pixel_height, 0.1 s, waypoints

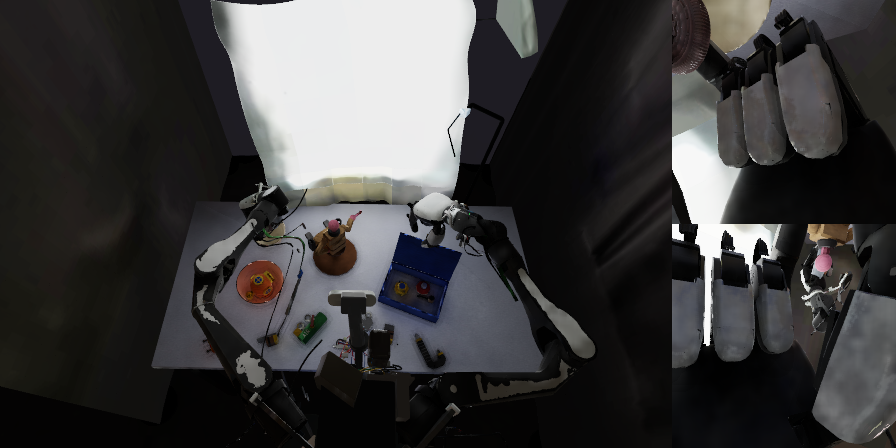R 226 967 564, -51 82 -25, 44 -1 -90, 34, tips 33 105 75, 35 44 80, 22 77 10, 38 76 -3, 52 74 -17. L -230 1093 687, 46 87 14, -75 30 58, 10, tips 33 -86 71, 34 -49 73, 21 -71 12, 36 -70 -1, 51 -70 -13. Camera 1200, -1 85 53, 100 2 0

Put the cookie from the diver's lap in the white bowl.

R420236233500499499507t500500500i500500500 L269230075500501504490t500500500i500500500
